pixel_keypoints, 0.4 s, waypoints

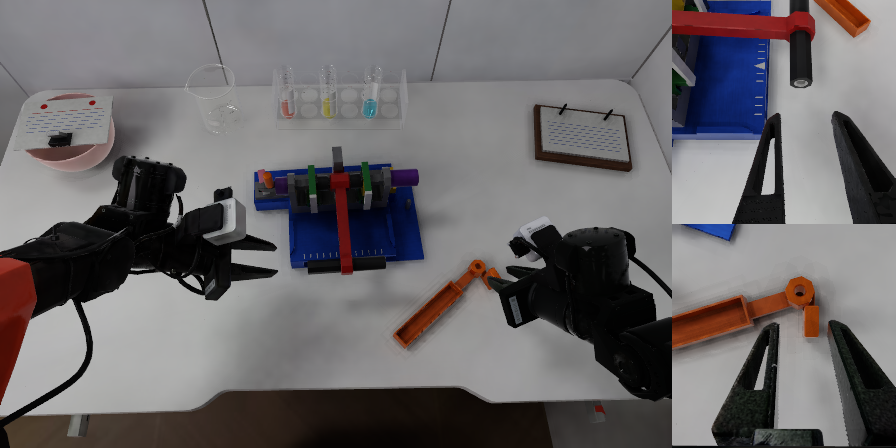R 238 74 665, -29 -18 94, 90 -39 20, 27. L -90 48 616, 87 15 46, 9 88 -46, 28. Camera 696, 0 -46 -89

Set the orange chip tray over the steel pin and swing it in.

R731624503658588505683571502 L339538501433578502432532499
